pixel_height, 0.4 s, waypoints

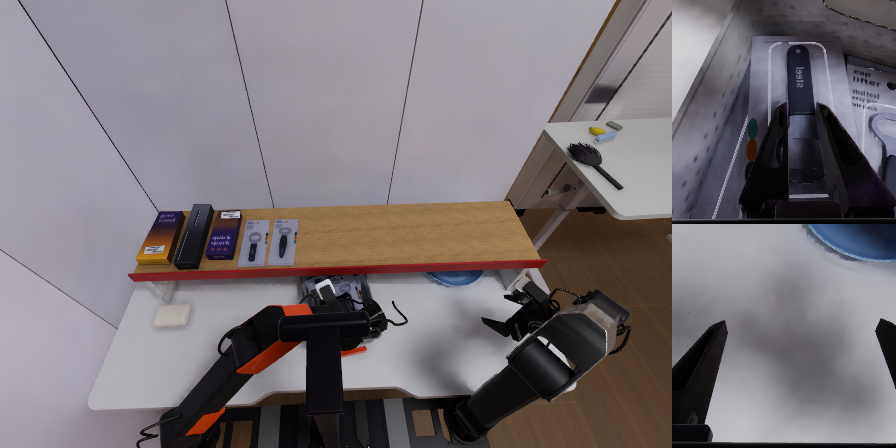R 388 721 328, -44 67 60, 80 -1 60, 92. L -41 800 409, -32 49 81, 89 -12 43, 18. Camera 840, -1 77 64, 100 1 0

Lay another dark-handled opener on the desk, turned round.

R497309119500500500501 L324292055499500500482
